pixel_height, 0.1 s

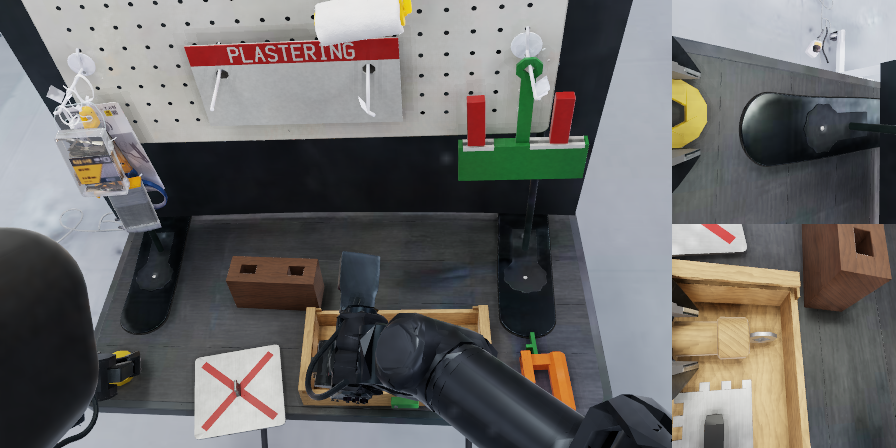R -97 853 446, -20 90 39, 97 24 -6, 34. L -431 863 491, 3 77 64, 100 0 -5, 53. Camera 883, -9 76 64, 99 12 0

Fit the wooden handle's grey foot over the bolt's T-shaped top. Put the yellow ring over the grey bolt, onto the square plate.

R340373031500500500485 L116361021500500500486
